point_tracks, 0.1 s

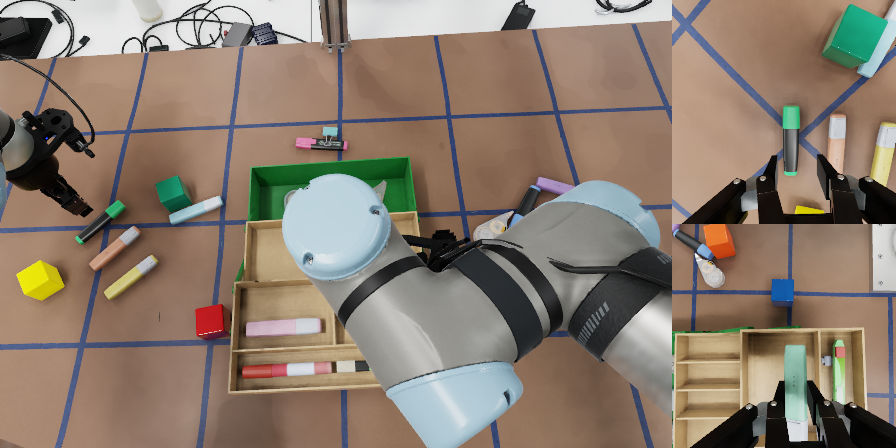R 73 120 584, 24 39 89, 4 91 -41, 24. L -485 -38 815, 5 42 91, 75 59 -31, 41. Camera 793, -5 -41 -91
0: (376.0, 290.0, 0.477)
1: (388.3, 296.8, 0.593)
2: (391.3, 328.9, 0.575)
10: (35.5, 170.4, 0.706)
11: (88.1, 213.4, 0.805)
12: (69.9, 194.9, 0.824)

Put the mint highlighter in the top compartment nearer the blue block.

0: (375.1, 290.9, 0.476)
1: (388.5, 305.8, 0.587)
2: (390.0, 320.6, 0.579)
10: (33.2, 171.5, 0.708)
11: (85.9, 214.5, 0.807)
12: (67.9, 195.7, 0.826)
